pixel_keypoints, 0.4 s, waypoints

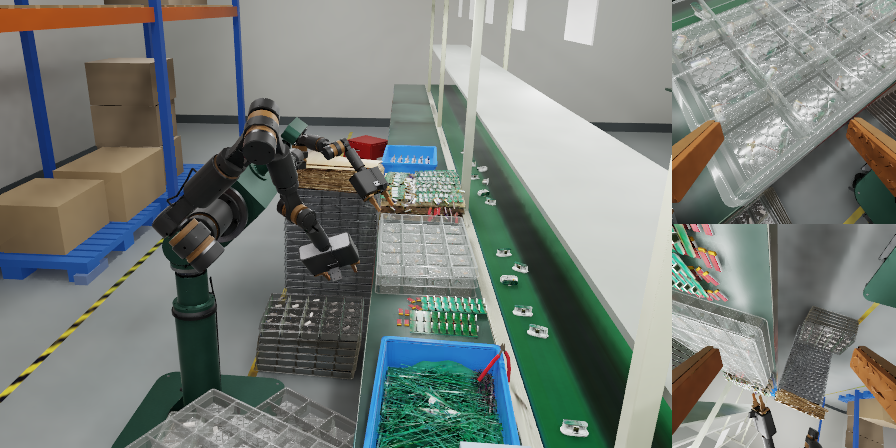R 15 136 1691, 31 53 79, -94 30 17, 72. L 179 -68 2211, 53 83 -18, -65 26 -71, 72. Base. Camera 865, 0 -94 -34

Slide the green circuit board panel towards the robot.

R491541500520565500490579500 L531433500541477500556468500 B519494499
